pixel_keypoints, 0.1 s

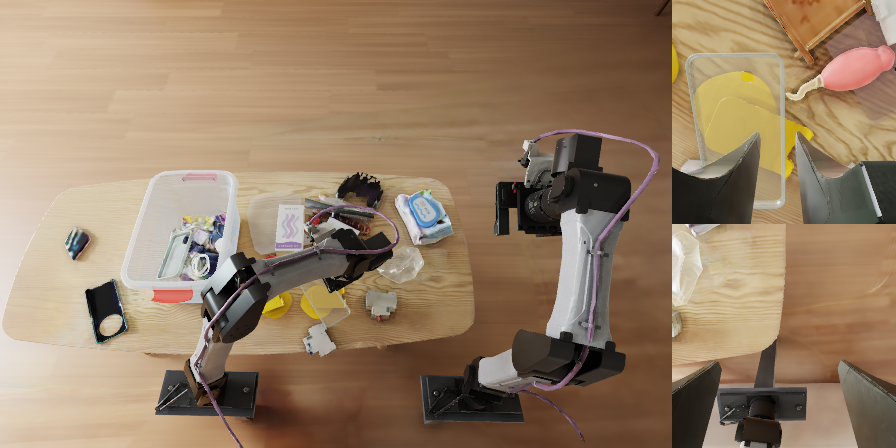R 378 12 771, 1 9 100, 100 2 -1, 87. L -10 143 954, -31 11 94, 84 -43 32, 26. Camera 961, 0 -53 -85

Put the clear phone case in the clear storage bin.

R712501500 L511591514502584512487596512
